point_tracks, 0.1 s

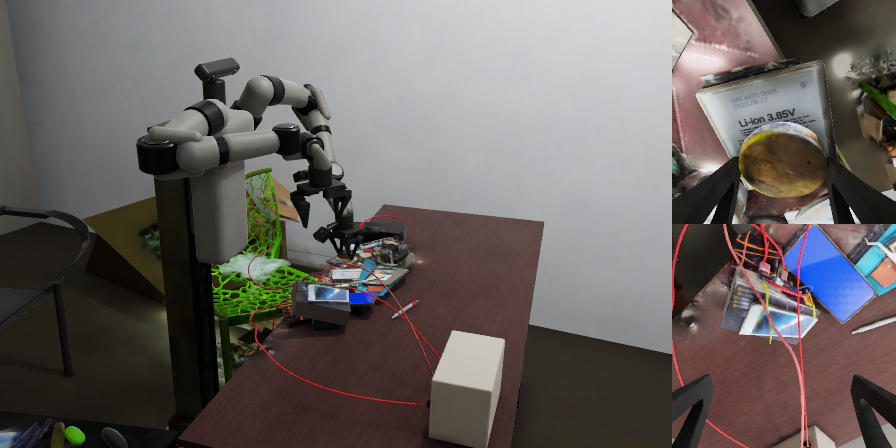R -35 -10 1635, 2 94 35, 86 -19 47, 89. L 29 92 2088, 3 92 38, -64 -27 71, 53. Camera 823, 0 -94 -34
0: (320.4, 172.2, 1.592)
1: (301.9, 224.0, 1.609)
2: (341.0, 215.5, 1.660)
10: (344.4, 217.7, 2.042)
11: (337.9, 250.0, 2.114)
12: (353.3, 257.1, 2.062)

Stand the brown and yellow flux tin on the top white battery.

10: (344.1, 215.0, 2.040)
11: (342.2, 249.3, 2.098)
12: (349.1, 252.4, 2.075)
